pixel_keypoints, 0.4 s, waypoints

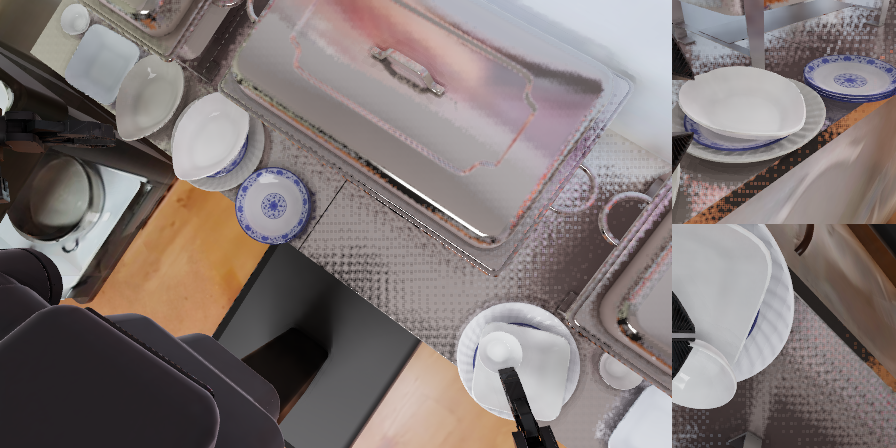R 284 249 731, 0 -56 83, -33 -78 -53, 4. L -429 -166 835, 92 -3 38, -38 12 92, 37. Camera 862, -18 -6 -98

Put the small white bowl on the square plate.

R722849517693749514691739518 L200365500276377503273361497
